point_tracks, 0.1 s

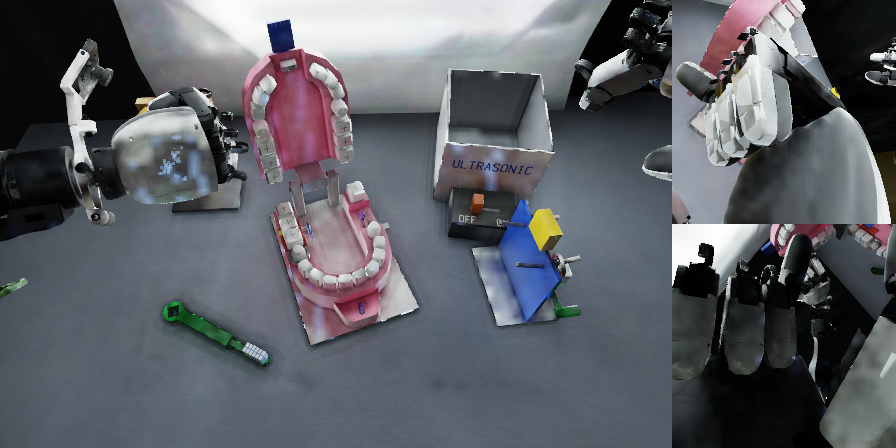R 248 -82 355, -37 42 82, 69 72 -6, 54, tips 38 111 71, 39 34 79, 25 72 4, 39 72 -9, 54 69 -26. L -161 -111 519, 14 -3 99, 99 -3 -14, 21, tips 31 -92 68, 31 -47 68, 17 -69 6, 32 -69 -7, 46 -70 -20. Camera 485, -5 -59 -81
0: (816.3, 6.7, 0.256)
1: (597.6, 96.8, 0.357)
2: (661.3, 158.5, 0.353)
3: (0.038, 0.111, 0.071)
4: (0.039, 0.034, 0.079)
5: (0.025, 0.072, 0.004)
6: (0.039, 0.072, -0.009)
7: (0.054, 0.069, -0.026)
10: (150.0, 111.5, 0.400)
11: (221.4, 133.8, 0.516)
12: (190.3, 135.6, 0.521)
13: (0.031, -0.092, 0.068)
14: (0.031, -0.047, 0.068)
15: (0.017, -0.069, 0.006)
16: (0.032, -0.069, -0.007)
17: (0.046, -0.070, -0.020)

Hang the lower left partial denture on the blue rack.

0: (816.3, 6.7, 0.256)
1: (595.5, 94.6, 0.357)
2: (663.6, 160.6, 0.353)
10: (152.4, 130.3, 0.377)
11: (223.8, 144.5, 0.495)
12: (185.9, 149.9, 0.499)
